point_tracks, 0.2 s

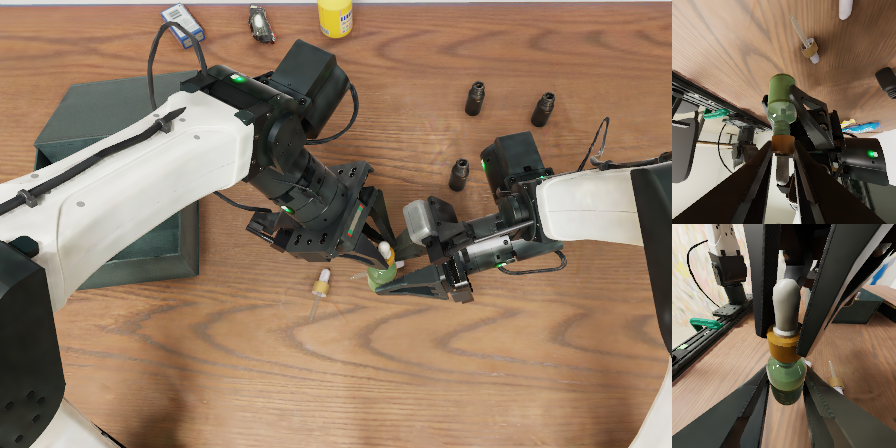R 54 55 660, -93 29 21, -17 -88 45, 32. L 46 29 611, 64 53 55, 37 -84 39, 22. Camera 711, -5 -44 -90
0: (488.1, 242.4, 0.634)
1: (388.3, 294.1, 0.648)
2: (378.6, 251.8, 0.671)
10: (303.0, 187.0, 0.545)
11: (386.8, 235.0, 0.619)
12: (373.2, 269.5, 0.603)

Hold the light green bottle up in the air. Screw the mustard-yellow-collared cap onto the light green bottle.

0: (488.3, 242.7, 0.632)
1: (386.1, 287.9, 0.646)
2: (379.0, 256.1, 0.663)
10: (303.0, 190.9, 0.549)
11: (384.0, 243.9, 0.621)
12: (374.5, 267.8, 0.609)
